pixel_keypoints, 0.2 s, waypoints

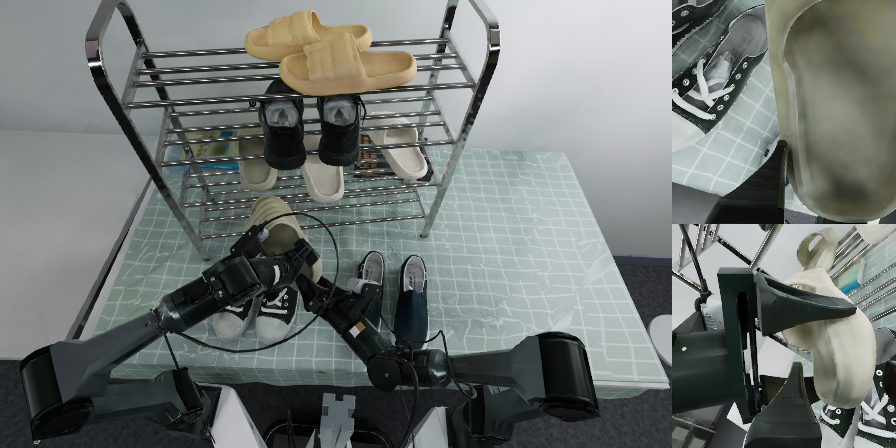R -47 114 724, -63 -58 52, 51 20 84, 61. L -78 90 739, 32 4 95, 72 -66 -22, 85. Camera 907, 3 -57 -82

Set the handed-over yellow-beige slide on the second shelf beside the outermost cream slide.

R510643510461579512481583505 L433573500478544502447587498
